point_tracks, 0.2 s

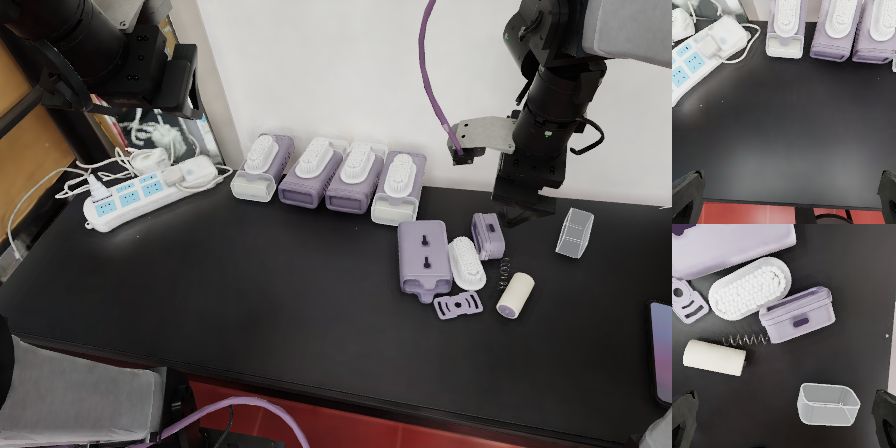R 232 -42 563, 4 57 82, 33 -79 53, 90. L -194 -124 459, 14 24 96, 98 8 -16, 90. Camera 562, -8 -65 -75
0: (547.2, 121.5, 0.465)
1: (509.2, 224.9, 0.534)
2: (518.6, 161.9, 0.592)
10: (71.4, 31.9, 0.344)
11: (201.5, 109.4, 0.450)
12: (106.7, 105.4, 0.468)

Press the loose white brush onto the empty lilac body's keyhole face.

0: (518.2, 142.2, 0.490)
1: (499.1, 243.4, 0.551)
2: (490.3, 181.2, 0.618)
